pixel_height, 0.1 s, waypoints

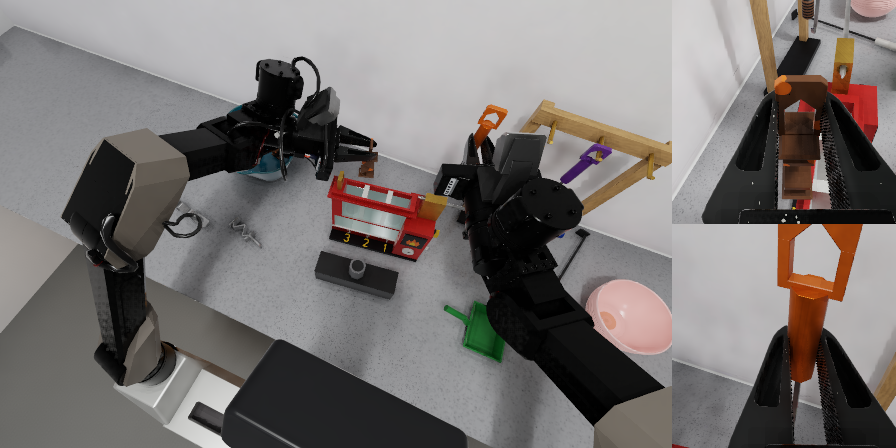R 206 367 303, 8 6 99, 100 -2 -8, 16. L 57 440 347, 98 21 -5, -7 9 -99, 22. Camera 727, 0 91 42, 100 0 0

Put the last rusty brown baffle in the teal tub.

R492151344500502500484 L353143279506488503478
